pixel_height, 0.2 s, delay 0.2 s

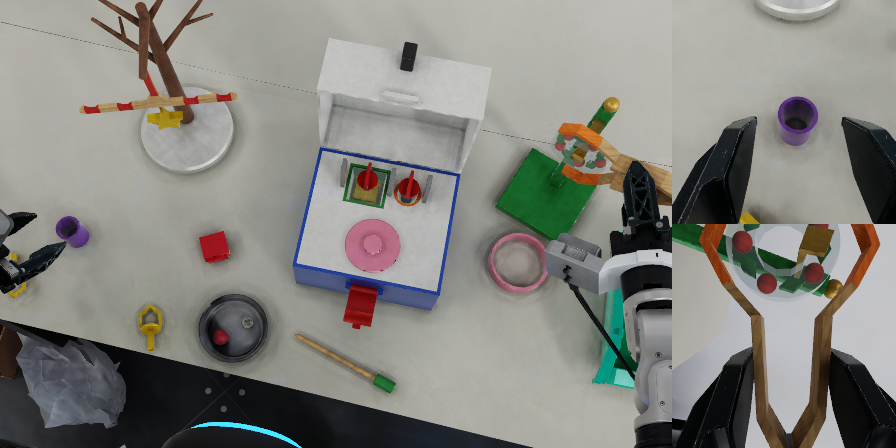R 300 733 281, 8 21 98, -27 -94 22, 37. L -345 876 274, 54 58 61, 75 -1 -66, 49. Camera 946, 0 95 31, 100 0 0

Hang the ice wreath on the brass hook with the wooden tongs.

R618213213499500501498 L042233070500500500501
